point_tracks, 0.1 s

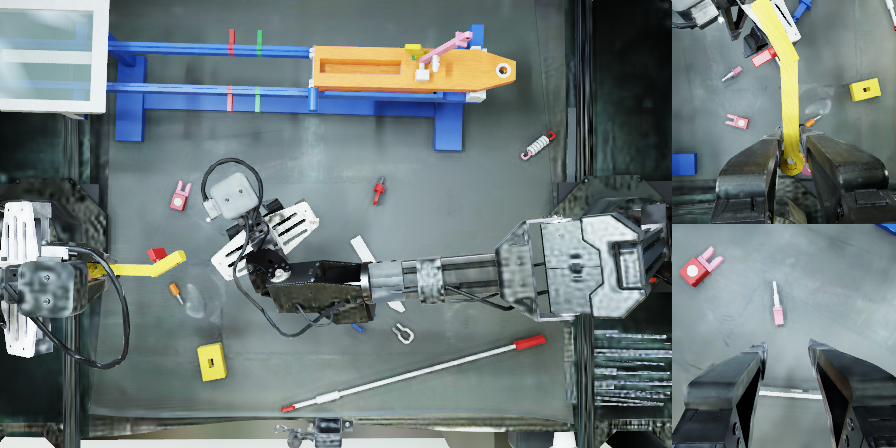R -125 -17 761, -31 -45 84, 86 -51 5, 30. L -266 54 578, 51 1 86, 1 100 -2, 11. Camera 839, 0 -2 -100
0: (270.4, 251.1, 0.661)
1: (240.7, 221.2, 0.760)
2: (268.8, 204.6, 0.763)
10: (-4.3, 278.4, 0.474)
11: (108.6, 283.1, 0.577)
12: (108.6, 256.5, 0.578)

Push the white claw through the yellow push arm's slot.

0: (268.9, 252.0, 0.673)
1: (239.1, 222.8, 0.772)
2: (265.9, 205.3, 0.774)
10: (-3.9, 276.9, 0.474)
11: (109.0, 277.0, 0.578)
12: (109.0, 259.9, 0.578)
